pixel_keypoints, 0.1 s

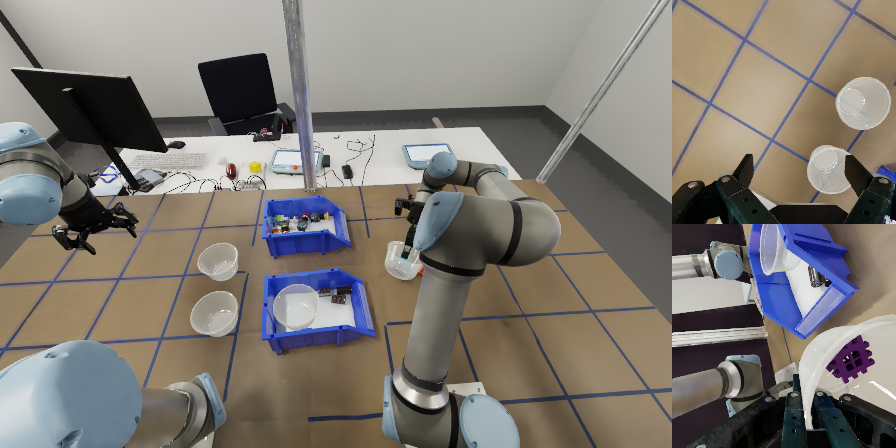R 221 99 876, -40 89 -22, 20 32 93, 7. L -565 52 705, -2 64 76, 82 -43 38, 90. Camera 901, 0 -68 -74

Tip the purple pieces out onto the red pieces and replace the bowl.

R581497533570541516569543504 L250483500
